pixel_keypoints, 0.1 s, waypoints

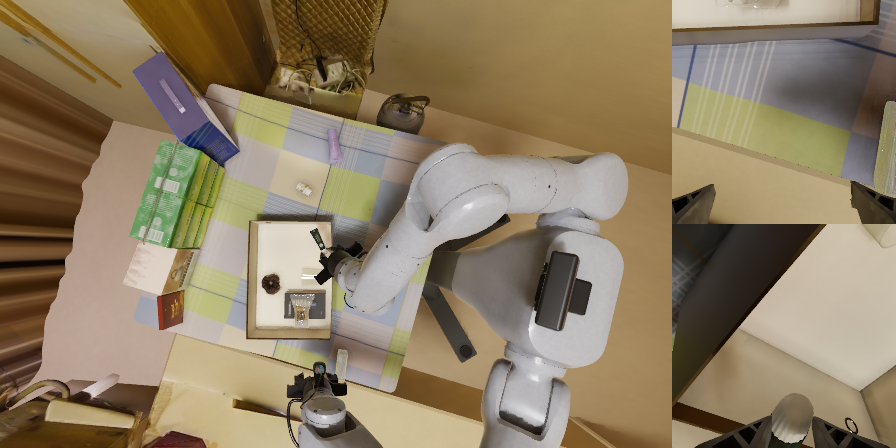R -29 76 957, -41 -23 88, -76 62 -19, 15. L -59 399 918, -17 1 99, 99 3 17, 53. Camera 1134, 0 -7 -100

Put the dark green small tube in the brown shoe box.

R471556562458532553453539556 L483760500493726501463729499
